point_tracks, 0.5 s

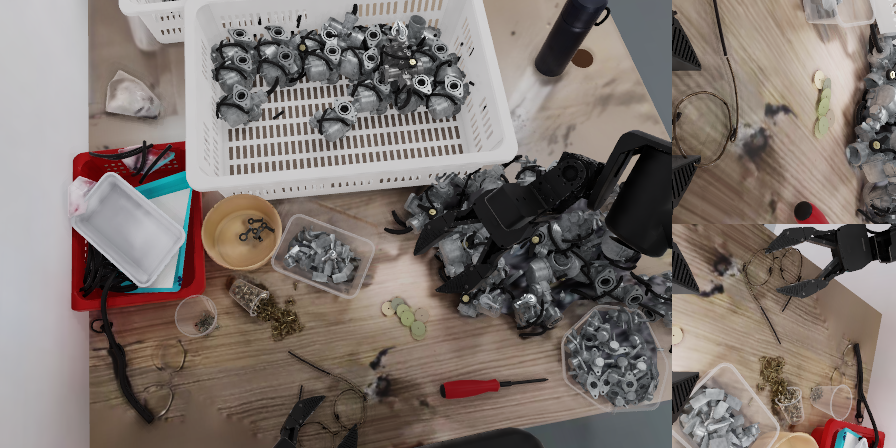R 147 69 838, -62 55 56, -47 -83 30, 59. L 0 325 929, 51 -36 78, 76 61 -22, 65. Camera 999, 0 -34 -94
0: (493.4, 225.7, 0.771)
1: (446.1, 291.5, 0.826)
2: (418.9, 247.0, 0.850)
10: (295.4, 465.7, 0.835)
11: (355.1, 433.3, 0.920)
12: (316.9, 398.9, 0.938)

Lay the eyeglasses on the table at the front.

0: (493.3, 225.7, 0.771)
1: (446.2, 291.8, 0.826)
2: (418.8, 247.0, 0.850)
10: (294.5, 466.1, 0.829)
11: (362.5, 440.8, 0.910)
12: (308.2, 392.1, 0.936)
